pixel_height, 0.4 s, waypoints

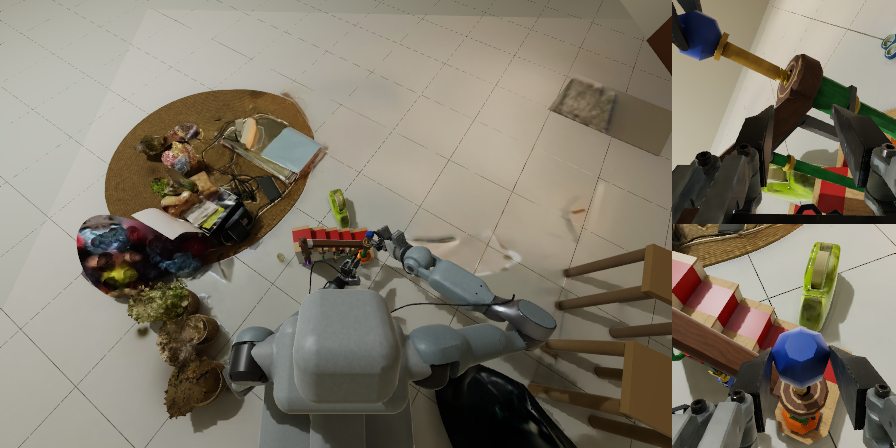R 173 1110 442, -44 68 59, 81 2 58, 39. L 124 1202 370, 57 18 80, 32 85 -41, 38. Camera 1453, 2 91 41, 100 -2 0

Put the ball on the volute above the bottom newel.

R371236332498500499461 L358257252500500500501
